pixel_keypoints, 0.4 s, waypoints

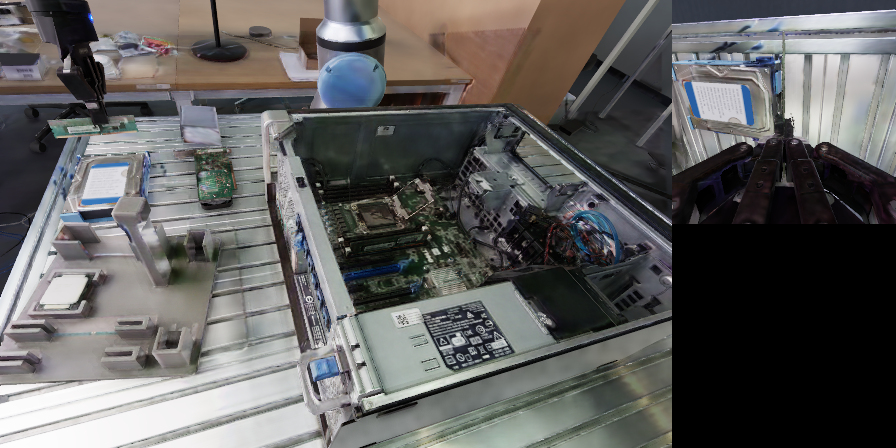R -418 -190 577, 1 86 51, -28 -49 82, 1. Camera 418, 12 -68 -72

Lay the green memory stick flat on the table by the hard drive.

R260215573281326560283324552
